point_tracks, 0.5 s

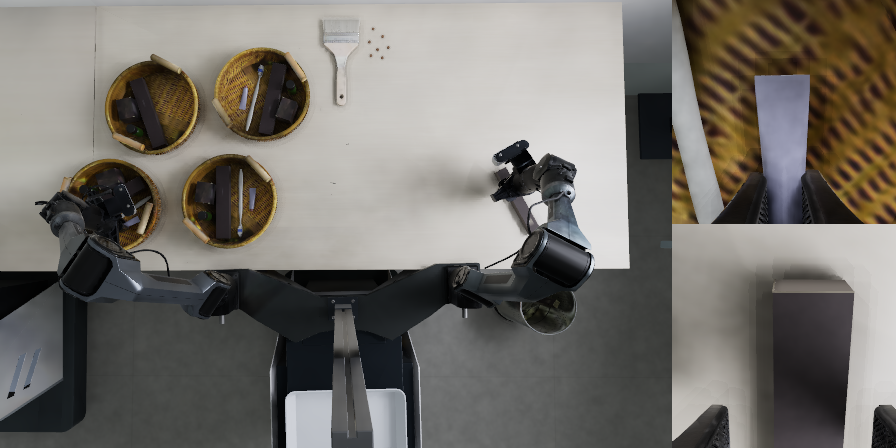R 445 -98 1107, 1 4 100, 88 -47 1, 52. L -551 5 1126, 7 16 98, 46 87 -17, 13. Camera 1146, -1 -4 -100
0: (532.7, 178.6, 0.987)
1: (499.4, 192.0, 1.107)
2: (524.4, 178.6, 1.107)
10: (93.0, 217.6, 1.008)
11: (124.1, 231.3, 1.123)
12: (119.3, 220.2, 1.129)

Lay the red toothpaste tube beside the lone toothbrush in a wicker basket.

0: (532.7, 178.6, 0.987)
1: (499.6, 191.9, 1.107)
2: (524.2, 178.7, 1.107)
10: (93.8, 217.6, 1.011)
11: (124.8, 231.1, 1.126)
12: (120.1, 220.5, 1.131)
